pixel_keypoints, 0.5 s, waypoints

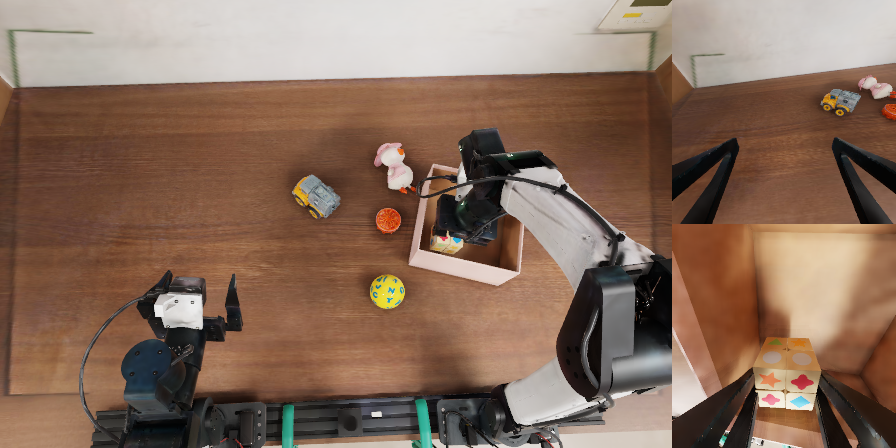R 215 18 762, -14 35 93, 98 21 6, 50. L -219 91 647, 0 -78 63, 99 6 8, 99. Camera 794, 0 -36 -93

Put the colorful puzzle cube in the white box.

R635494538595527532621535529 L349691500
